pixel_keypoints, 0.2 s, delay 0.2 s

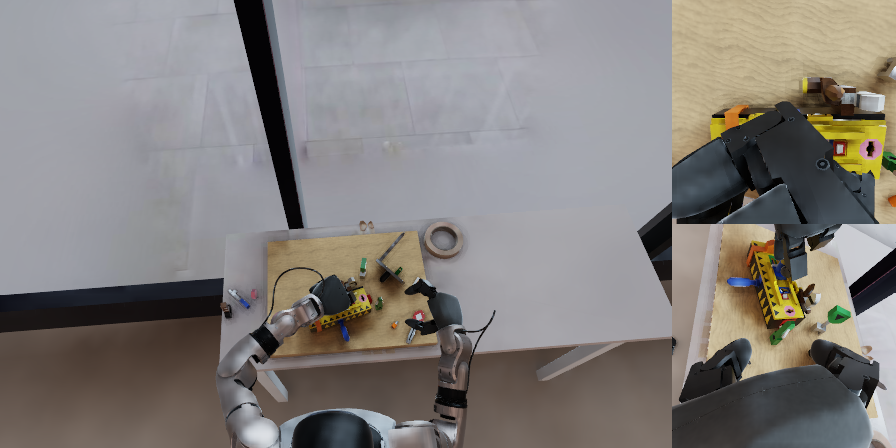R 174 193 1063, -75 6 66, -2 -100 7, 55, tips -14 42 129, -15 107 126, -47 34 57. L -11 200 1132, -3 41 91, 95 -28 16, 19, tips 24 63 119, 27 90 124, 51 33 44. Camera 1173, -2 -49 -87

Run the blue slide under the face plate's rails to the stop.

R620627500573648500573596500t500500500 L497599499506614500487623499t501498500i500501500
